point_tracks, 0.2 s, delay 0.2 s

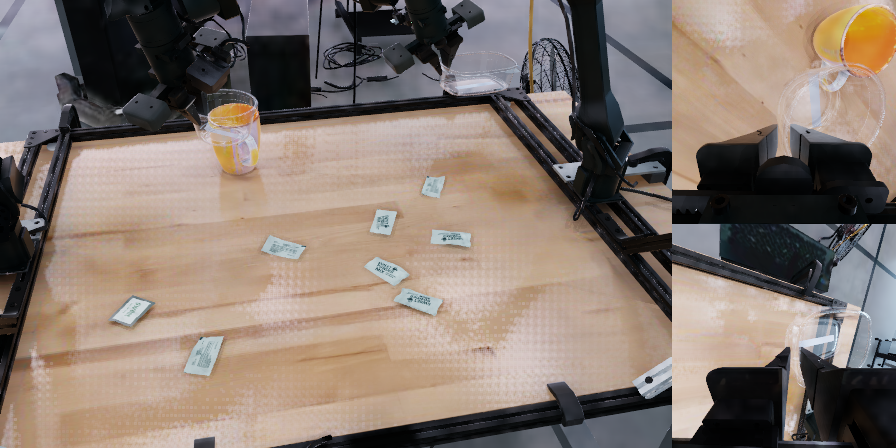R 195 -286 1148, 35 54 76, 84 -54 0, 9. L -198 -156 903, 17 58 80, 50 -75 44, 8. Camera 616, 0 -79 -61
0: (427.4, 14.9, 1.056)
1: (436.3, 71.6, 1.148)
2: (449.6, 63.1, 1.148)
10: (166.2, 48.3, 0.808)
11: (203.9, 109.0, 0.909)
12: (192.5, 122.0, 0.897)

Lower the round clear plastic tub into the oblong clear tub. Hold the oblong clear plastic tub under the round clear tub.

0: (424.8, 17.9, 1.047)
1: (435.1, 72.9, 1.141)
2: (444.1, 66.7, 1.141)
10: (167.5, 47.1, 0.809)
11: (203.8, 109.6, 0.909)
12: (195.5, 118.9, 0.900)
